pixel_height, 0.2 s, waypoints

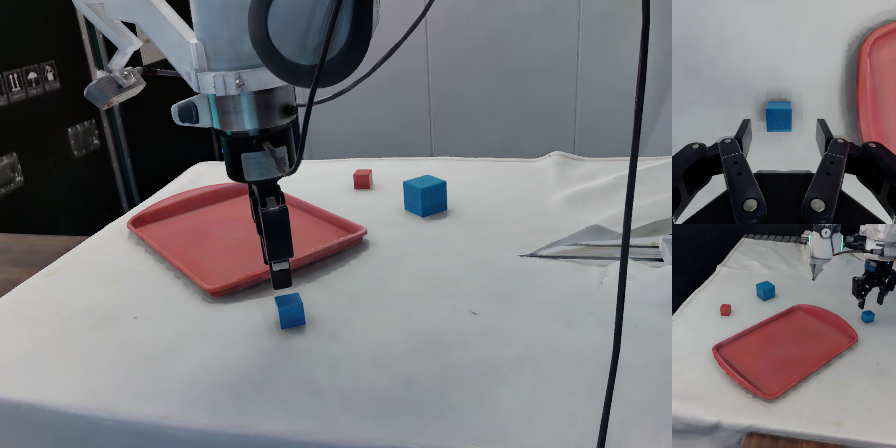R -97 315 651, 1 100 0, -24 0 97, 63. Camera 382, -4 38 93, 100 10 0

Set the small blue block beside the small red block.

R276275061500500500501
